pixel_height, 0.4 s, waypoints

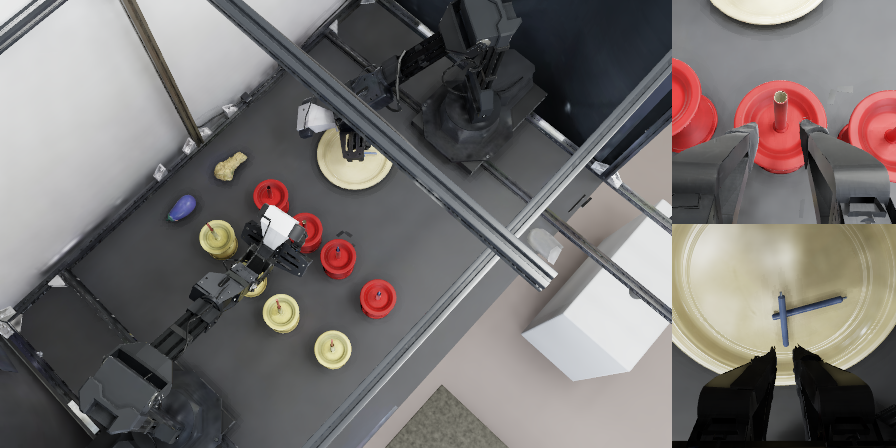R 56 1407 609, 18 98 -1, 5 0 100, 10. L -89 1331 381, 42 67 62, 83 0 -56, 26. Camera 1462, 0 96 29, 100 0 0

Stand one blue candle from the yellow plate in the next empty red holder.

R358150025500494501499 L303228106500500500501
